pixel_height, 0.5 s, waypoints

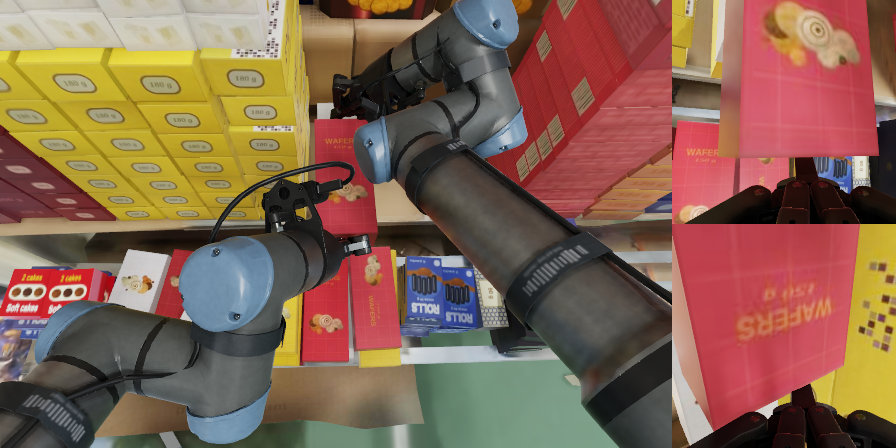R 7 541 453, -60 78 17, -80 -60 -3, 1. L 24 559 202, 39 82 42, 90 -44 3, 0. Camera 751, 1 92 39, 100 -1 0

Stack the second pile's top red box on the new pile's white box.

R337103204499502500499 L347228191502500500500
